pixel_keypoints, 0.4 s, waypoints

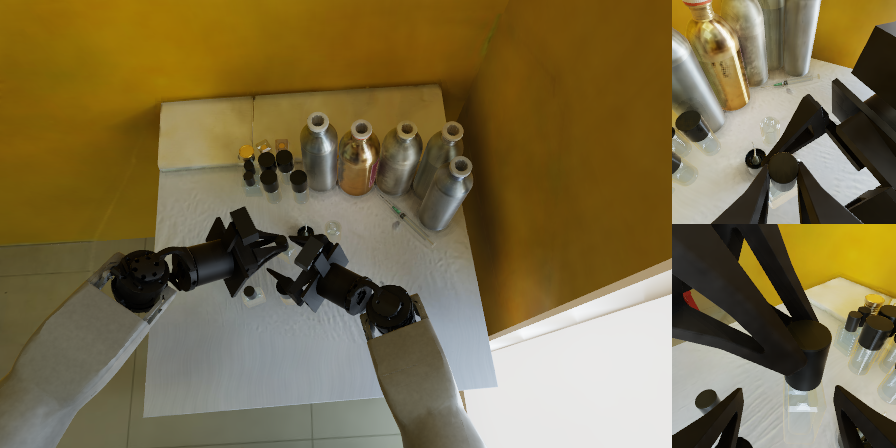R -86 54 801, -81 -37 46, 53 -79 31, 63. L -94 32 754, 77 -20 61, 47 83 -32, 19. Base. Camera 889, 0 -35 -94

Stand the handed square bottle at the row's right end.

R507595501434581500463518502 L369558499444542501435516498
